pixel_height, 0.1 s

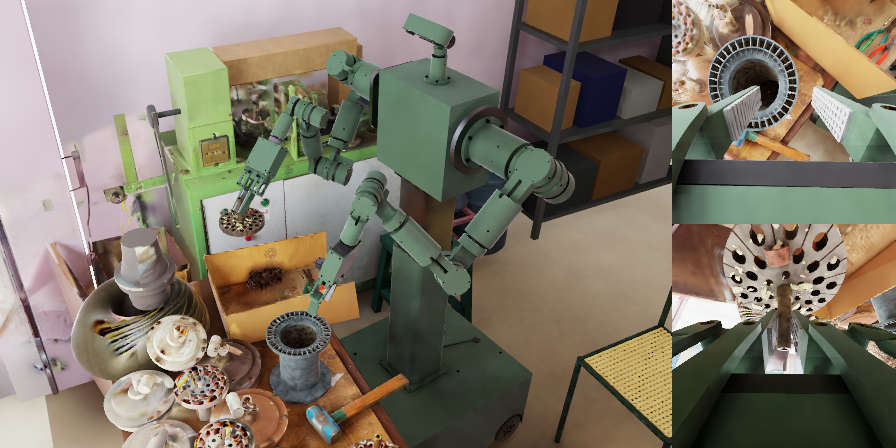R -282 1097 1686, -46 71 -53, 76 1 -65, 16. L -42 1140 1310, -31 94 12, 50 5 86, 62. Camera 1374, 0 56 83, 100 0 0

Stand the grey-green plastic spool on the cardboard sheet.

R240208277500500500484 L319303236500500500501
